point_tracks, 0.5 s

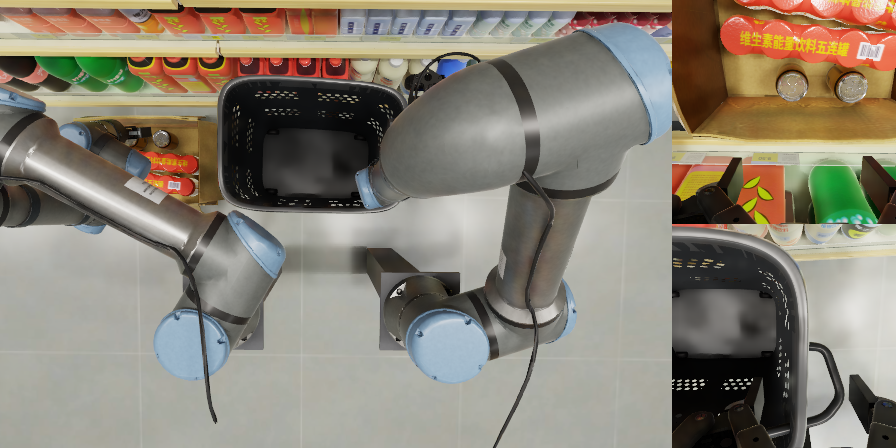R 182 -223 1063, -2 -6 100, 100 1 2, 66. L -588 -266 1270, -2 -26 97, -100 3 -2, 87. Camera 503, 2 6 -100
0: (422.2, 123.1, 0.943)
1: (393.8, 131.3, 1.062)
2: (429.4, 131.7, 1.064)
10: (112.3, 134.0, 1.154)
11: (113.0, 132.0, 1.269)
12: (150.5, 131.0, 1.271)

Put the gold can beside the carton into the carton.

0: (422.1, 122.8, 0.943)
1: (393.9, 131.1, 1.062)
2: (429.3, 131.5, 1.064)
10: (108.7, 133.2, 1.136)
11: (109.7, 131.2, 1.251)
12: (147.8, 130.1, 1.253)
